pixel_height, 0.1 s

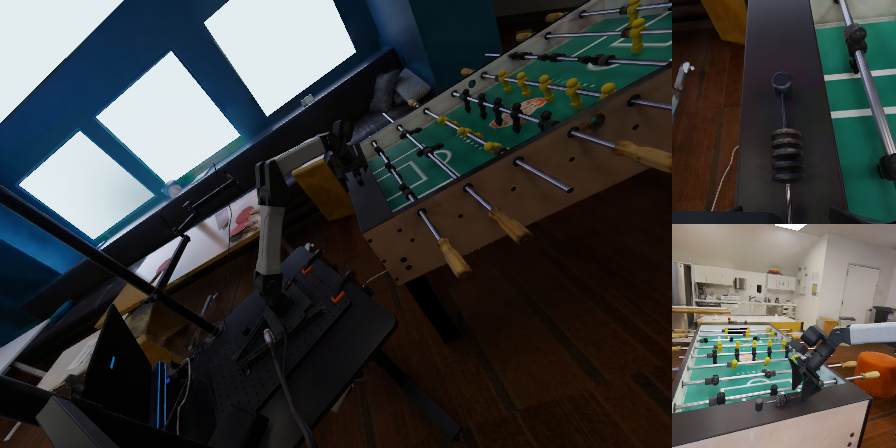R -184 462 979, -9 71 70, 100 9 5, 74. Camera 613, -31 51 80, 86 52 0

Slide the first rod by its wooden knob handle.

R351165232520530509501
